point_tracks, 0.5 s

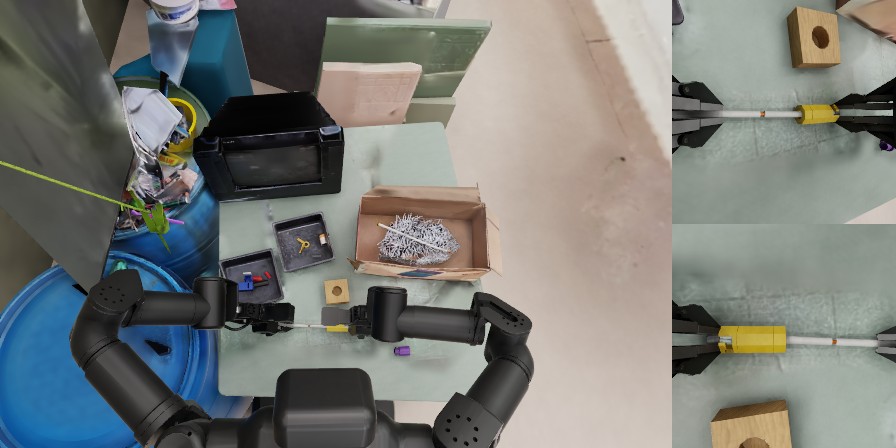R 53 303 1280, -21 37 90, 0 -92 38, 11. L -143 295 1274, 52 35 78, -4 92 -38, 7. Camera 1314, 2 -38 -92
0: (365.1, 319.7, 1.172)
1: (354.0, 332.1, 1.274)
2: (353.8, 321.4, 1.286)
10: (260.5, 317.1, 1.181)
11: (287.0, 329.2, 1.269)
12: (287.8, 319.8, 1.279)

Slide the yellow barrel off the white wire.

0: (378.0, 319.3, 1.173)
1: (366.0, 330.1, 1.277)
2: (365.9, 323.3, 1.285)
10: (260.5, 317.1, 1.181)
11: (287.1, 327.9, 1.270)
12: (287.7, 321.0, 1.278)
